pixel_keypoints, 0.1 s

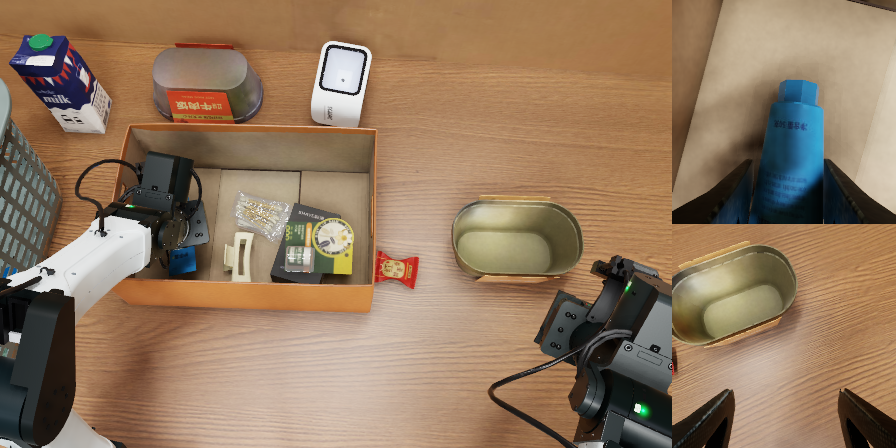R 300 113 715, 22 -20 96, 92 37 -13, 60. L -249 1 945, -10 -4 99, 98 -20 9, 36. Camera 923, 0 -36 -93

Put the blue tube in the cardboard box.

R766698500711618500778658500 L336502508365489506335499507
